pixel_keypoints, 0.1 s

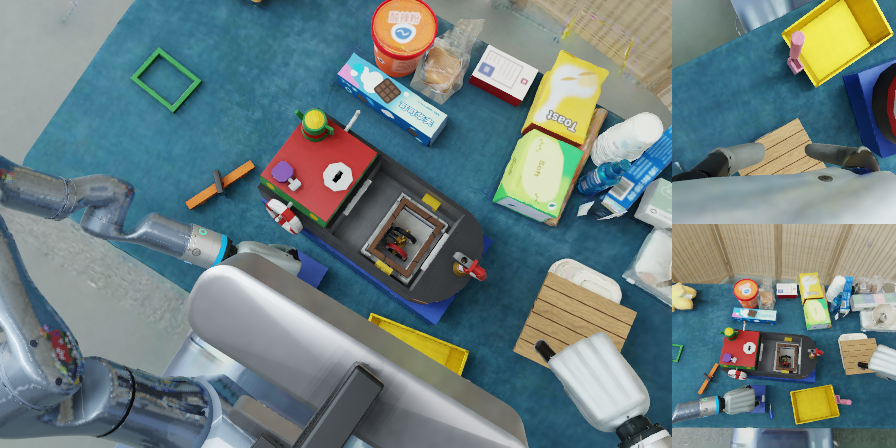R 310 207 820, -15 26 95, -56 -82 14, 36, tips -15 100 119, -28 132 136, -31 81 85, -49 78 81, -63 79 64. L -108 87 1025, -8 23 97, 85 52 -5, 28, tips 17 98 118, 36 124 135, 29 80 71, 47 78 67, 63 84 55. Camera 1083, 0 -17 -99

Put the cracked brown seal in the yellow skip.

R773719500735751500709695501t500500500i500500500r500500500 L439550457453582462426556462t500500500i500500500
